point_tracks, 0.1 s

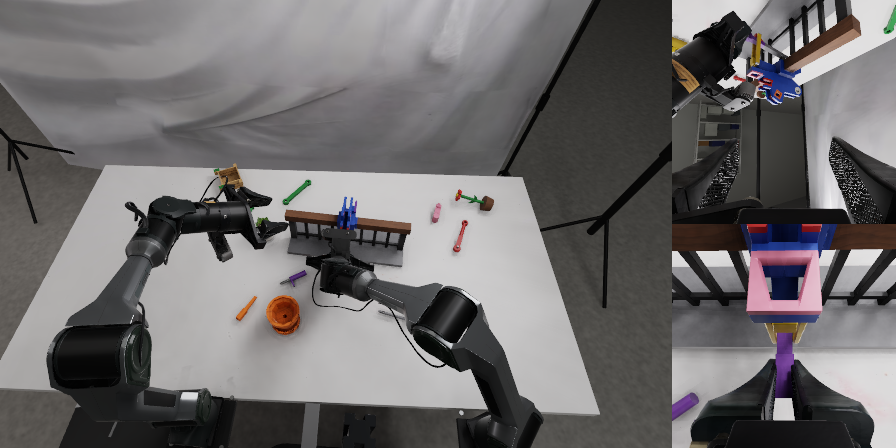R 15 95 968, 8 -4 100, 99 12 -7, 13. L -136 -22 796, 73 -7 67, -51 -71 48, 74. Camera 910, 0 -57 -82
0: (338.5, 267.8, 0.849)
1: (335.5, 259.8, 0.970)
2: (347.9, 261.3, 0.967)
10: (218.8, 216.9, 0.715)
11: (262.9, 198.8, 0.819)
12: (281.8, 229.5, 0.773)

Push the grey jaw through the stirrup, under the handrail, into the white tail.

0: (338.1, 269.2, 0.852)
1: (333.4, 260.1, 0.973)
2: (350.6, 262.2, 0.969)
10: (218.9, 216.9, 0.715)
11: (263.0, 198.8, 0.819)
12: (281.9, 229.6, 0.773)
